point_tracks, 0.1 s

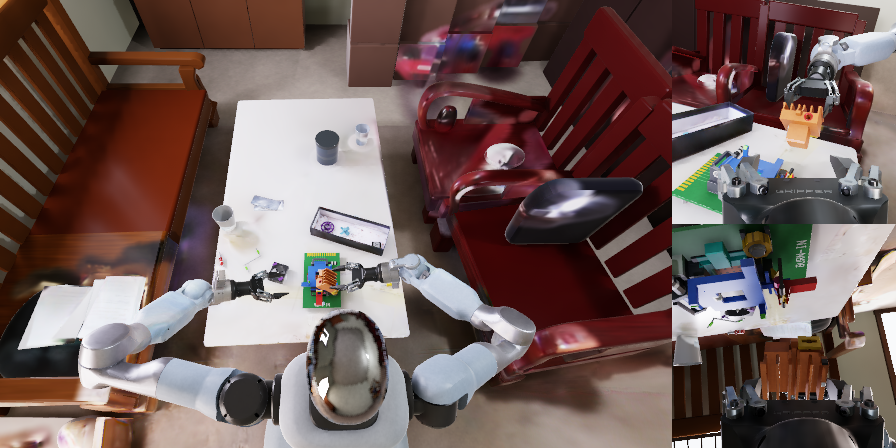R -16 201 1278, -97 15 21, -2 77 -64, 70. L -182 215 1257, 93 -4 38, 29 72 -63, 78. Camera 1383, 2 -53 -85
0: (364.0, 275.2, 1.252)
1: (332.0, 268.6, 1.307)
2: (331.3, 290.0, 1.249)
10: (251.2, 287.7, 1.212)
11: (288.0, 295.6, 1.226)
12: (282.6, 272.9, 1.288)

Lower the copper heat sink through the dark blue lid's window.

0: (360.5, 271.2, 1.252)
1: (330.0, 271.3, 1.305)
2: (329.5, 283.1, 1.274)
10: (243.9, 286.2, 1.198)
11: (280.9, 294.0, 1.228)
12: (274.0, 271.5, 1.286)
